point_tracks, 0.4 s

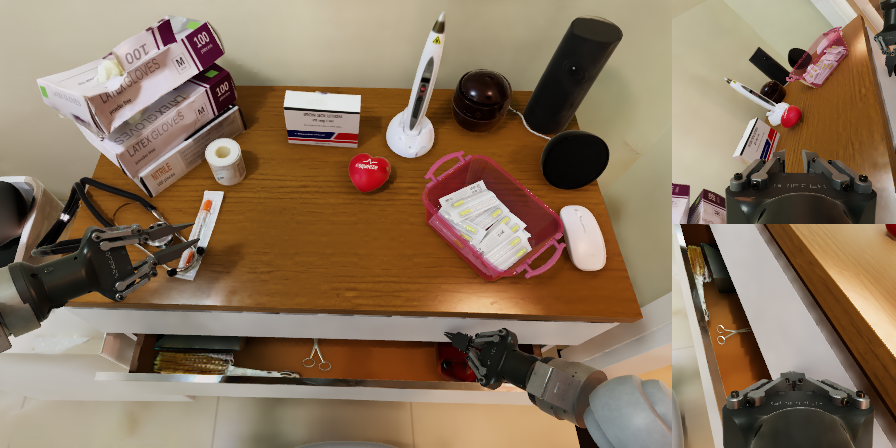R 191 190 748, -52 -13 84, 42 -90 12, 0. L -192 13 573, 77 -33 55, 17 93 33, 21. Camera 627, 1 -49 -87
0: (507.6, 363.4, 0.647)
1: (445.6, 340.5, 0.747)
2: (450.1, 329.6, 0.749)
10: (91.1, 269.7, 0.507)
11: (193.9, 248.3, 0.580)
12: (185.1, 219.3, 0.566)

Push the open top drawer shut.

0: (510.0, 367.7, 0.640)
1: (448.2, 343.6, 0.741)
2: (452.2, 332.4, 0.742)
10: (110.2, 257.6, 0.511)
11: (209.2, 241.9, 0.587)
12: (204.0, 214.0, 0.573)
